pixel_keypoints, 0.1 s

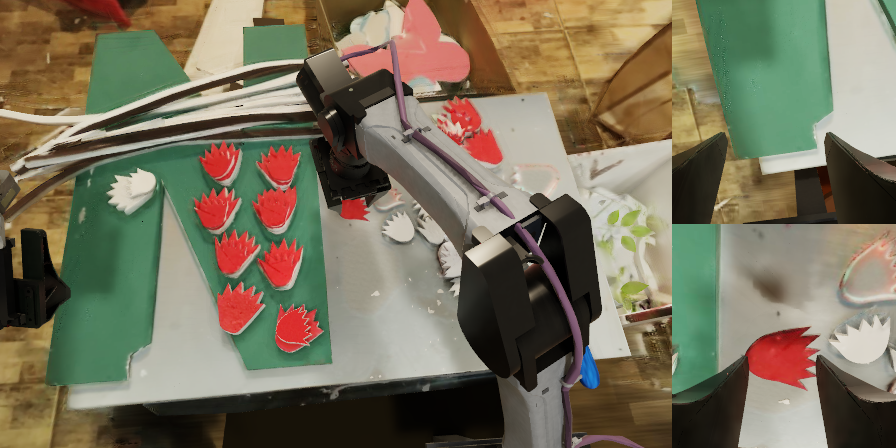R 25 -35 702, -5 21 98, 96 -26 10, 43. L -354 75 533, 5 -18 98, 100 8 -3, 63. Camera 700, 0 -37 -93

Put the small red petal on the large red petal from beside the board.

R518467433490500446528485446 L125657501237599500165590501
